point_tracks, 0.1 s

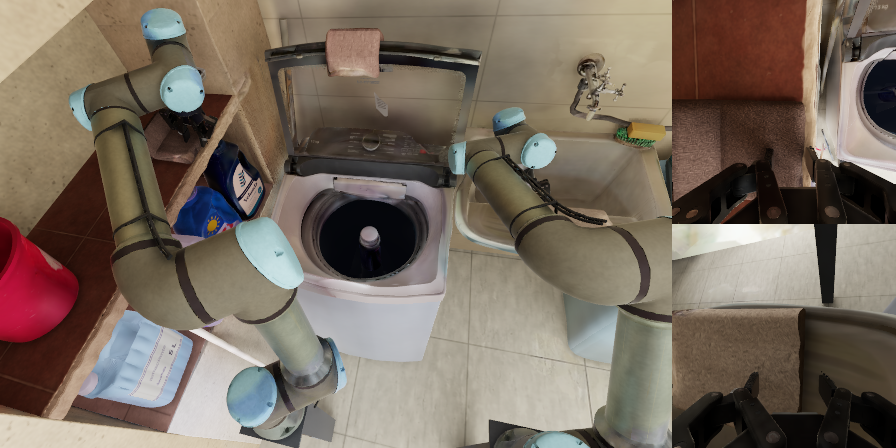R 558 -29 1063, 39 77 50, -89 18 42, 71. L -366 -219 939, -13 49 86, 97 24 0, 39. Camera 1047, -13 -54 -83
0: (519.5, 180.5, 1.003)
1: (542.5, 211.3, 1.044)
2: (508.4, 217.2, 1.082)
10: (184.9, 104.2, 0.836)
11: (206.6, 142.9, 0.939)
12: (184.5, 137.3, 0.939)

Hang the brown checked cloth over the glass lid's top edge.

0: (519.5, 180.5, 1.003)
1: (542.5, 211.3, 1.044)
2: (508.5, 217.2, 1.082)
10: (185.2, 104.3, 0.838)
11: (199.6, 141.1, 0.941)
12: (192.0, 139.2, 0.941)
